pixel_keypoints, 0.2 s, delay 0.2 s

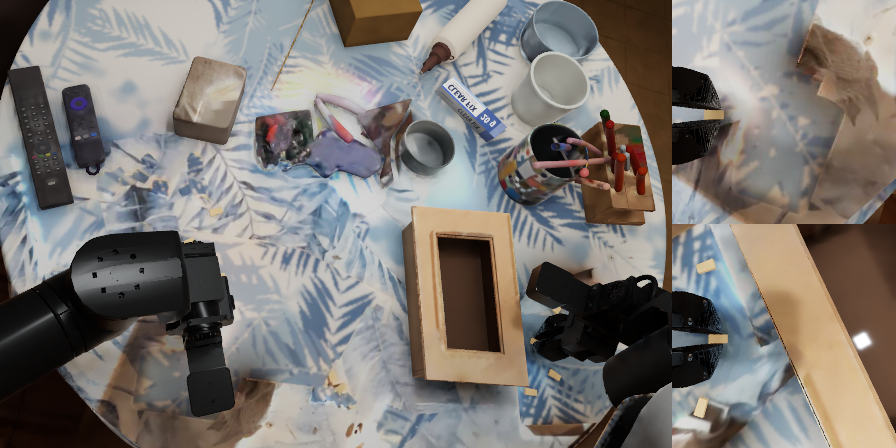R 331 191 942, -21 33 92, 40 -83 39, 8. L -198 146 836, -21 33 92, -95 14 -27, 8. Camera 873, 21 -33 -92

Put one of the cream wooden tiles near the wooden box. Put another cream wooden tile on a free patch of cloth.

R752657488704683491708666488 L363624495357651497370647494
